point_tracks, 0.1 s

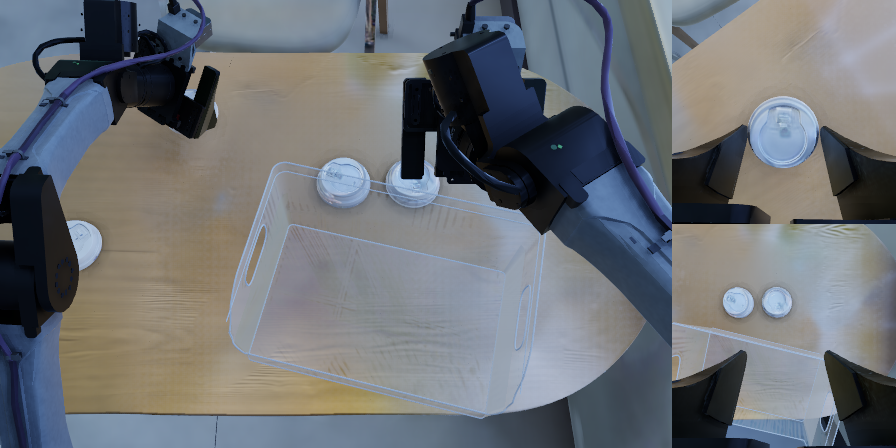R 136 -82 709, 0 -34 94, 100 0 0, 86. L -220 -178 958, 41 -20 89, 82 52 -26, 81. Camera 848, 0 -44 -90
0: (480.9, 179.5, 0.596)
1: (410.1, 150.4, 0.709)
2: (505.7, 150.4, 0.709)
10: (135.2, 109.0, 0.851)
11: (215.7, 121.7, 0.945)
12: (164.9, 90.3, 0.971)

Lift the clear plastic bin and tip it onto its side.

0: (507.1, 200.7, 0.555)
1: (449.5, 156.1, 0.666)
2: (521.6, 162.7, 0.664)
10: (136.8, 98.3, 0.823)
11: (218.5, 112.4, 0.913)
12: (179.9, 82.0, 0.938)
